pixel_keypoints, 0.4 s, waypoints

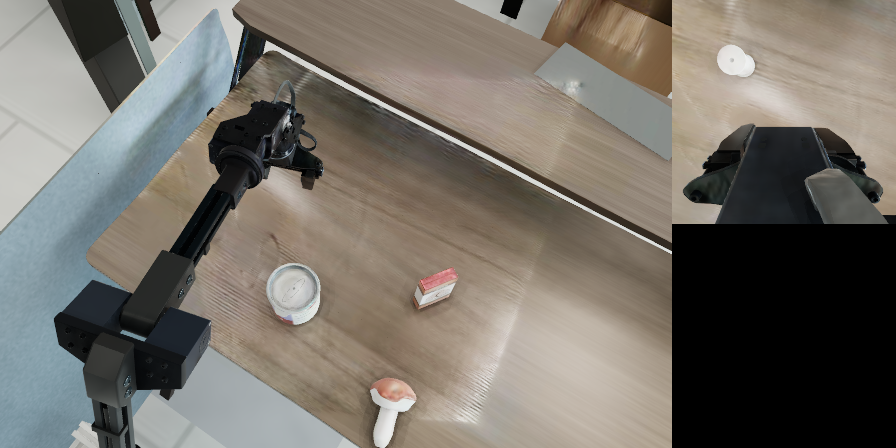R -65 -66 775, 3 28 96, 97 21 -10, 49. Camera 765, 0 -44 -90

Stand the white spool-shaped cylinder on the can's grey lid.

R411296572401353562451366563
